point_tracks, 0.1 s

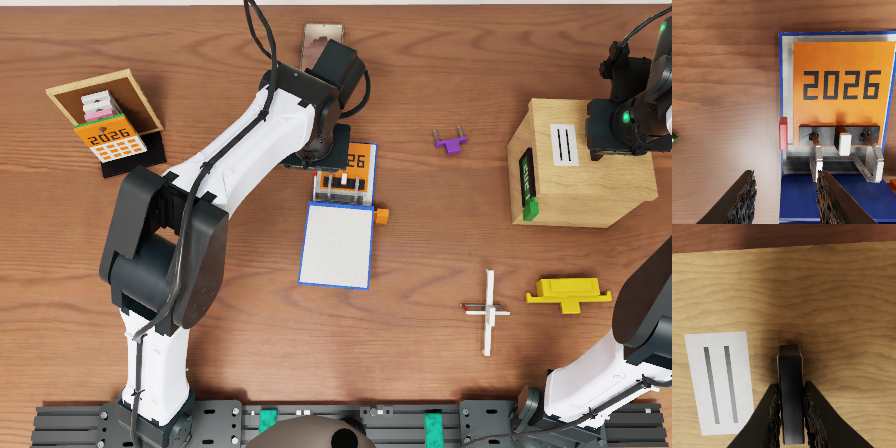R 378 -119 806, 1 9 100, 100 4 -1, 12. L -32 -100 868, 1 16 99, 99 10 -3, 31. Camera 883, 0 -34 -94
0: (643.2, 118.6, 0.686)
1: (587.3, 141.0, 0.806)
2: (609.6, 141.8, 0.806)
10: (311.3, 134.9, 0.750)
11: (331.9, 161.3, 0.868)
12: (299.2, 158.1, 0.869)

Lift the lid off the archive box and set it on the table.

0: (643.2, 118.6, 0.686)
1: (591.5, 141.2, 0.806)
2: (605.4, 141.6, 0.806)
10: (310.6, 140.9, 0.765)
11: (328.0, 167.5, 0.884)
12: (296.4, 164.5, 0.883)
